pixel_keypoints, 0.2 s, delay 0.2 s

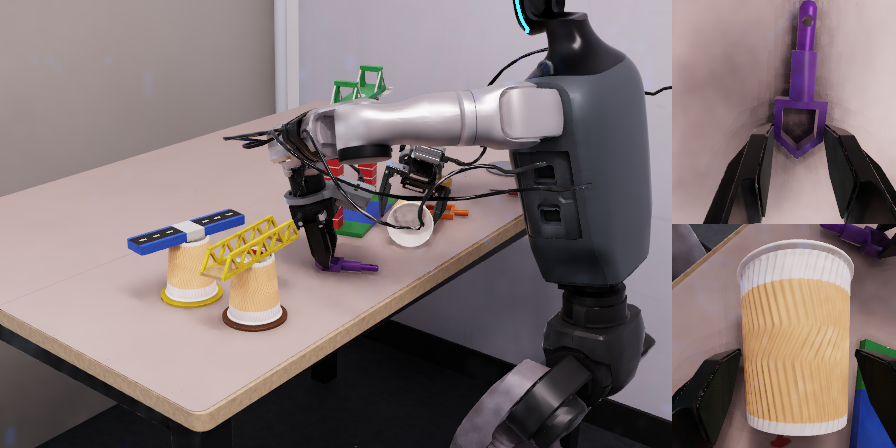R 112 -11 1476, -26 86 -43, -96 -29 -1, 74. L -12 47 1356, 24 91 33, -19 38 -91, 32. Camera 564, 1 -93 -37

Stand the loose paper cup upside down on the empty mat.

R589396499599503500546481500 L471433500489557504494540496
